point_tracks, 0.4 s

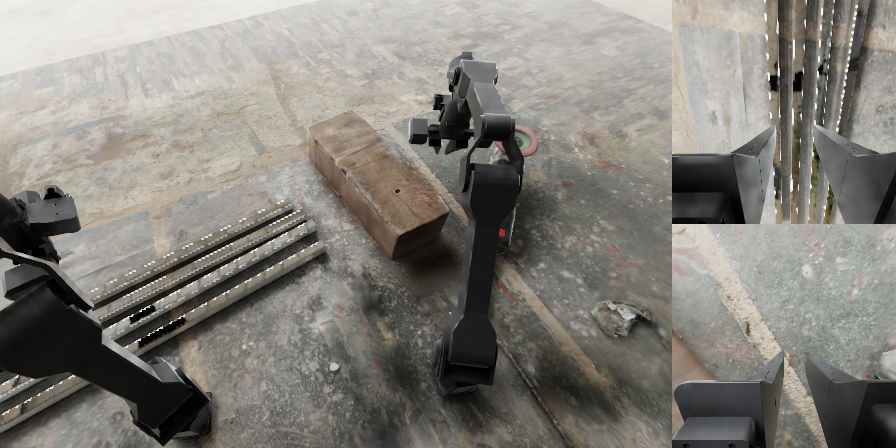R 264 -183 906, 2 39 92, 100 7 -4, 19. L -461 68 597, 0 57 82, 54 69 -48, 34. Camera 709, 1 -57 -82
0: (456.0, 119.3, 0.795)
1: (434.2, 150.2, 0.907)
2: (449.9, 151.1, 0.905)
10: (0.0, 224.0, 0.499)
11: (58.2, 278.2, 0.584)
12: (52.6, 253.5, 0.610)

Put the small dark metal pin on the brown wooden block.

0: (450.1, 119.9, 0.800)
1: (429.0, 149.4, 0.913)
2: (445.7, 151.8, 0.909)
10: (0.1, 224.1, 0.499)
11: (58.2, 278.3, 0.584)
12: (52.6, 253.5, 0.610)
